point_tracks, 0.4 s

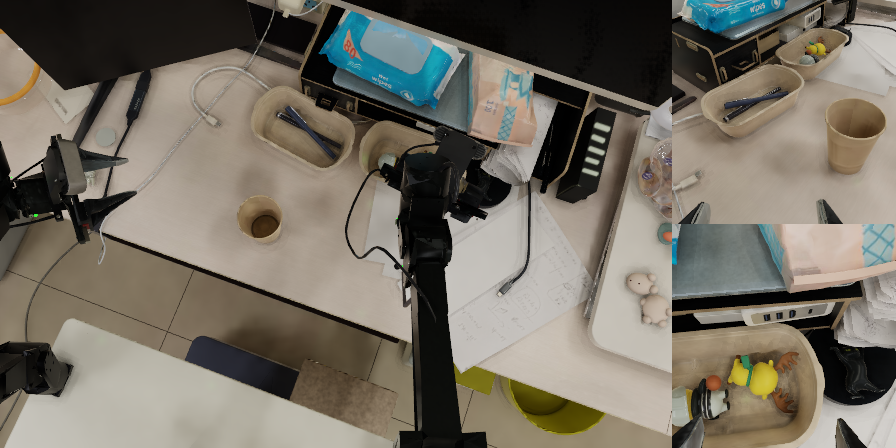R 169 -80 941, 33 -46 83, 89 45 -10, 62. L -317 -69 888, 89 -24 38, 34 91 -22, 52. Camera 1044, 0 -23 -97
0: (427.0, 206.3, 0.842)
1: (418.9, 161.9, 0.945)
2: (465.8, 185.0, 0.937)
10: (37.0, 196.0, 0.842)
11: (130.3, 199.7, 0.880)
12: (117.6, 156.6, 0.896)

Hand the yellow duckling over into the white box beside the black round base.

0: (426.2, 205.5, 0.840)
1: (416.9, 160.7, 0.943)
2: (464.6, 183.4, 0.936)
10: (37.0, 196.0, 0.842)
11: (130.4, 199.8, 0.880)
12: (117.5, 156.4, 0.896)
